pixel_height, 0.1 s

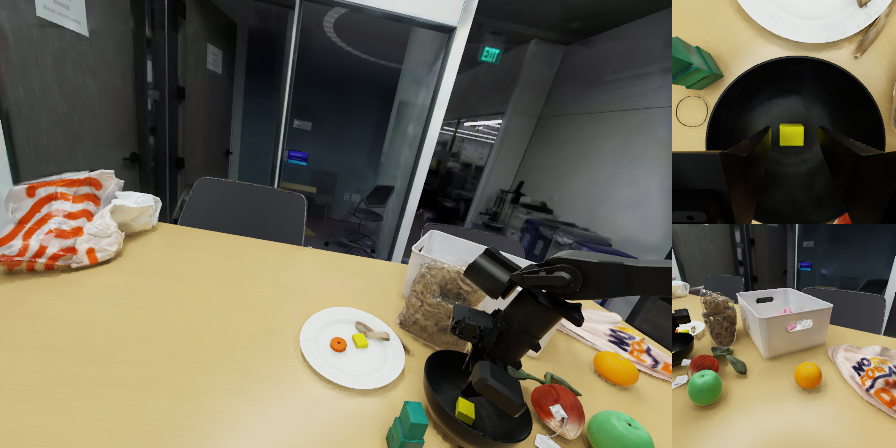R 297 353 351, -20 97 11, 43 -1 90, 43. Camera 431, 6 32 95, 98 -19 0

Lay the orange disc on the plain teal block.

R443354108504500510501
